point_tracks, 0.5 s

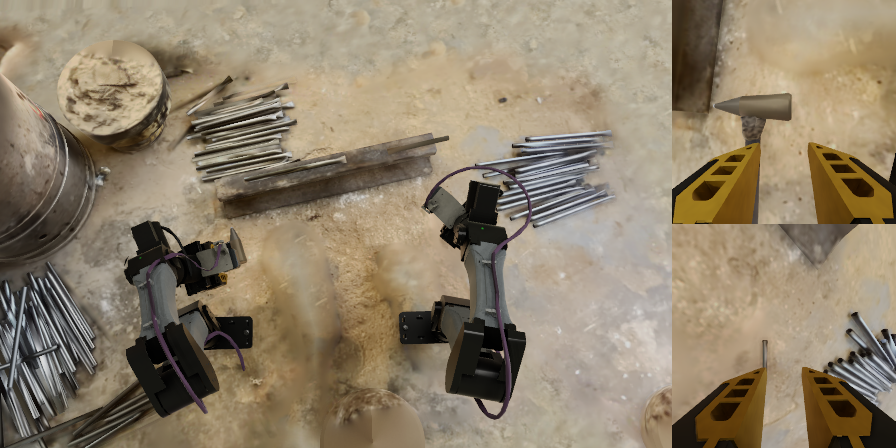R 273 -6 1229, 3 -14 99, 63 -76 -13, 31. L -259 91 1233, 47 -2 88, 31 94 -14, 43. Camera 1248, 0 -25 -97
0: (470.7, 229.7, 1.110)
1: (451.8, 230.1, 1.233)
2: (467.0, 212.6, 1.226)
10: (180.7, 270.1, 1.127)
11: (223.2, 278.5, 1.229)
12: (215.4, 251.6, 1.237)

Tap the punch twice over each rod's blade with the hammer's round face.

0: (472.2, 231.3, 1.107)
1: (453.1, 237.9, 1.227)
2: (469.2, 221.6, 1.225)
10: (180.3, 280.8, 1.145)
11: (224.9, 288.2, 1.243)
12: (217.8, 260.7, 1.251)
